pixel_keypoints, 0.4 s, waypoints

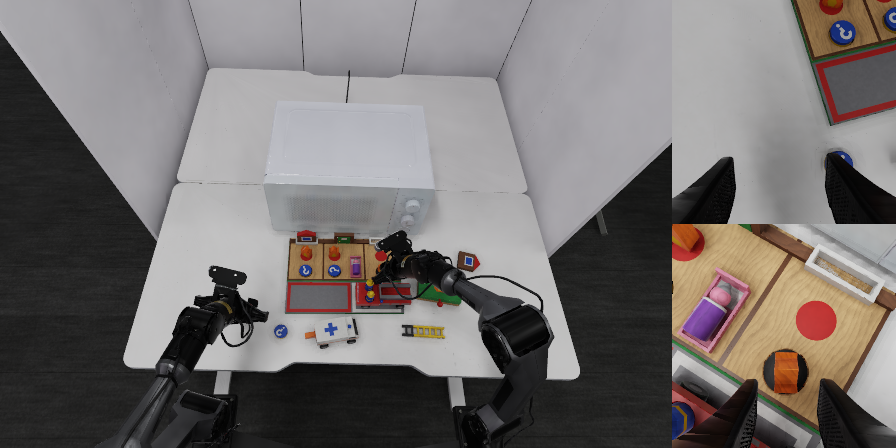R 147 116 1093, -27 9 96, 86 -42 28, 34. L -219 183 927, 12 1 99, 97 21 -12, 50. Camera 1073, 2 -52 -85

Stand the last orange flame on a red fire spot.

R571563502543569501561554503 L383634485420623487388612487
